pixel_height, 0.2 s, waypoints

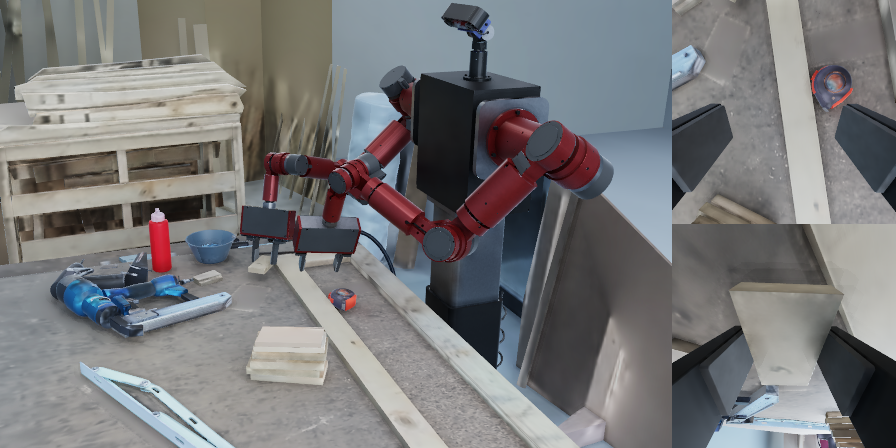R -205 837 2006, -9 96 -28, 95 0 -32, 47. L -42 740 1736, -18 90 39, 97 11 21, 78. Camera 893, 0 34 94, 100 0 0

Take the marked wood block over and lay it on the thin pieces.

R274264069497484502493 L319264153500500500500
